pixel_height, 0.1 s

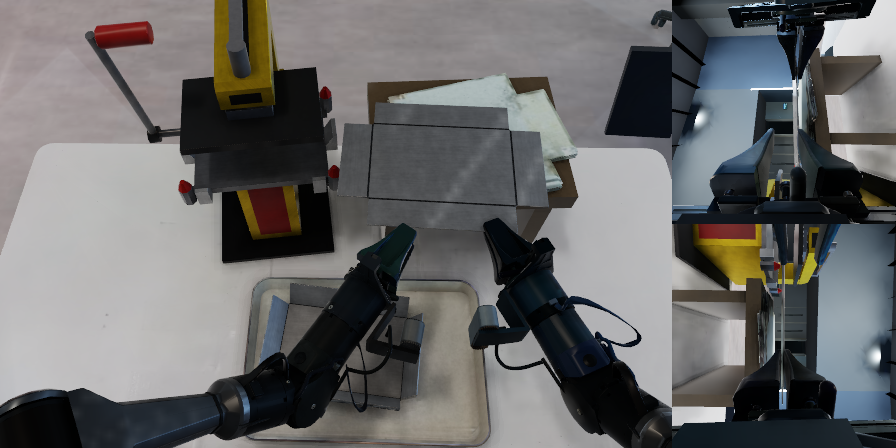R 178 633 339, -38 3 92, -1 -100 3, 2. L 63 617 316, 59 -3 81, 1 100 4, 29. Camera 878, -3 87 49, 100 3 0

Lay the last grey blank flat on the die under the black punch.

R496228253503500501498 L403245253497499501501
